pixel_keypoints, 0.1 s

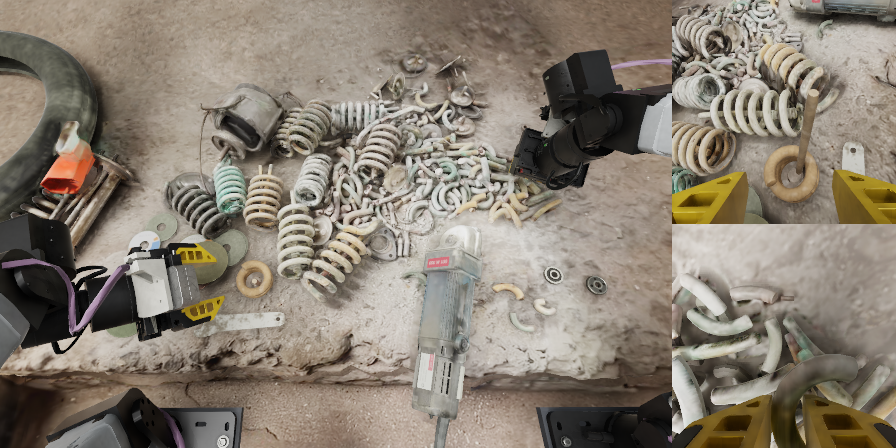R 330 -91 632, 8 9 99, 94 31 -10, 15. L -161 74 474, 78 -11 61, 26 95 -17, 44. Camera 582, 0 -45 -89

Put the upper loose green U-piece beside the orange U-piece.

R747408413692418428704423434 L267618500381625499371547501
